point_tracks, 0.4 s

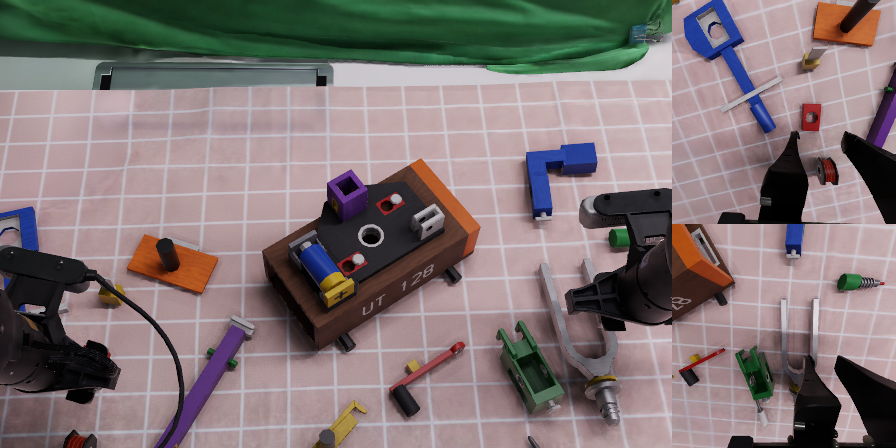R 282 86 869, -3 32 95, 99 -9 6, 34. L -258 137 842, 7 27 96, 97 21 -13, 53. Camera 861, 0 -49 -87
0: (666.4, 278.8, 0.755)
1: (593.2, 313.2, 0.867)
2: (646.3, 307.8, 0.870)
10: (15.0, 350.5, 0.726)
11: (103.2, 375.4, 0.837)
12: (32.2, 357.6, 0.846)

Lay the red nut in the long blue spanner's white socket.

0: (666.5, 278.8, 0.755)
1: (593.7, 313.0, 0.867)
2: (645.8, 307.7, 0.870)
10: (26.9, 352.7, 0.748)
11: (111.6, 376.4, 0.859)
12: (42.5, 358.4, 0.869)
